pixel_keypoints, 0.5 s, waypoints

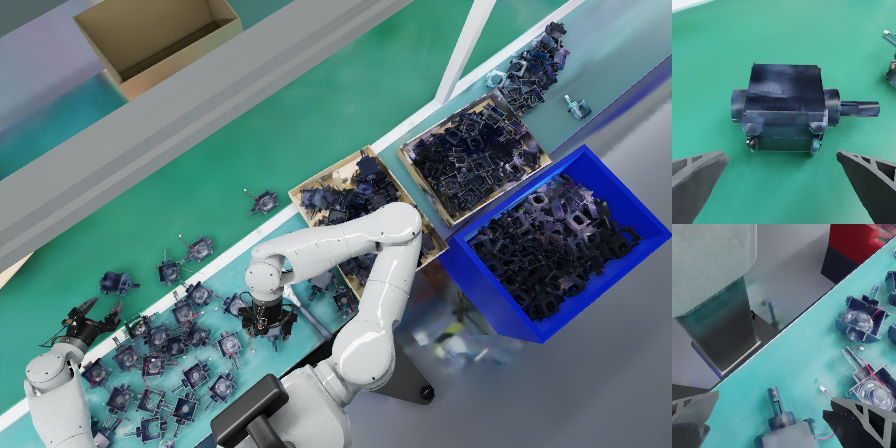R -179 299 1053, -8 81 58, -99 -12 3, 69. L -695 237 1192, 8 -57 82, 99 10 -3, 70. Camera 1260, 0 -29 -96

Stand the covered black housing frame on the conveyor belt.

R433620500451669500417663500 L236682454277634458248629458
